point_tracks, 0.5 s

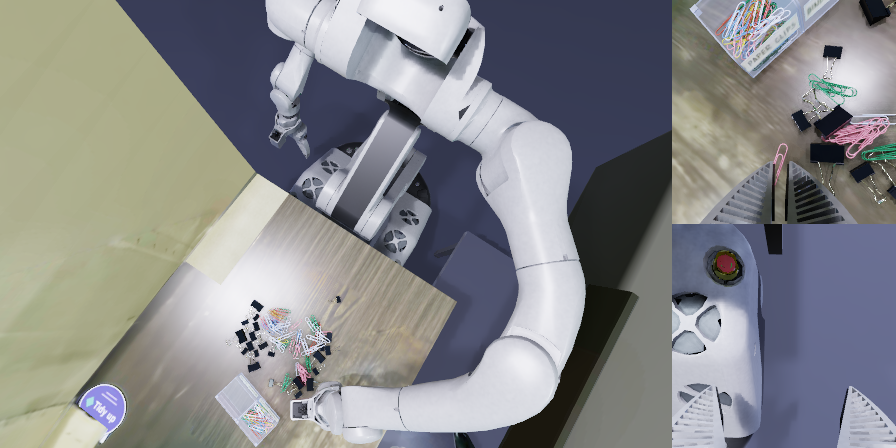R -164 -297 1357, -5 26 96, -84 -54 10, 119. L -49 481 950, -22 40 89, -6 -92 40, 12. Base. Camera 1047, 0 -18 -98
0: (291.4, 130.8, 1.241)
1: (308.5, 156.2, 1.350)
2: (278.8, 137.6, 1.364)
10: (326.9, 405.0, 0.843)
11: (317.8, 396.0, 0.956)
12: (318.2, 409.0, 0.944)
base: (0.000, 0.000, 0.000)

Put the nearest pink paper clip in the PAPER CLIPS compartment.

0: (291.3, 130.9, 1.241)
1: (308.5, 156.3, 1.350)
2: (278.8, 137.6, 1.364)
10: (328.6, 425.3, 0.826)
11: (317.7, 399.9, 0.943)
12: (314.7, 412.9, 0.936)
base: (0.000, 0.000, -0.001)
